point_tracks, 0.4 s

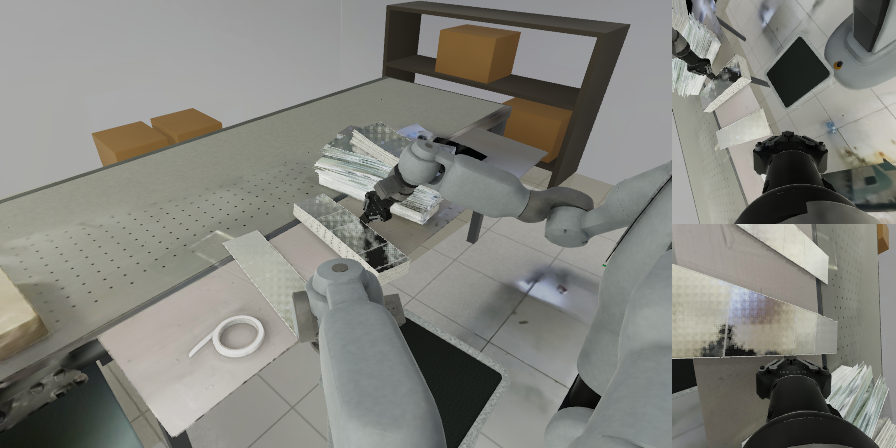R 67 1 1178, -44 48 76, -53 -82 21, 0. L -16 225 742, -8 43 90, 21 89 -41, 0. Camera 688, 0 -82 -57
0: (381.8, 202.7, 1.087)
1: (361.6, 227.3, 1.176)
2: (357.8, 221.5, 1.180)
10: (331.8, 337.0, 0.634)
11: (328.4, 355.2, 0.737)
12: (326.1, 343.9, 0.746)

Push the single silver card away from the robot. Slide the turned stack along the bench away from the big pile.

0: (371.1, 204.8, 1.077)
1: (351.3, 229.5, 1.166)
2: (347.5, 223.7, 1.170)
10: (331.7, 337.0, 0.634)
11: (328.3, 355.1, 0.738)
12: (326.0, 343.8, 0.746)
